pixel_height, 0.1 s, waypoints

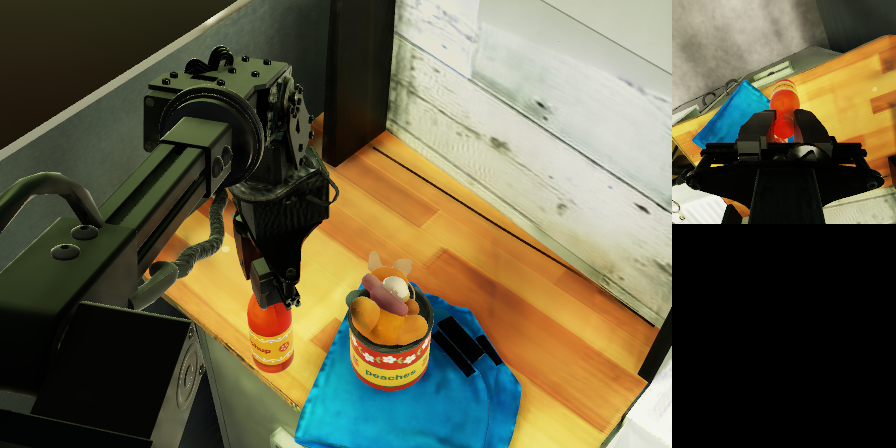R -45 493 359, 0 100 -3, -40 2 91, 15. Camera 621, 0 77 63, 100 0 0

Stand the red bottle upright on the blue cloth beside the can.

R327345130505503499492
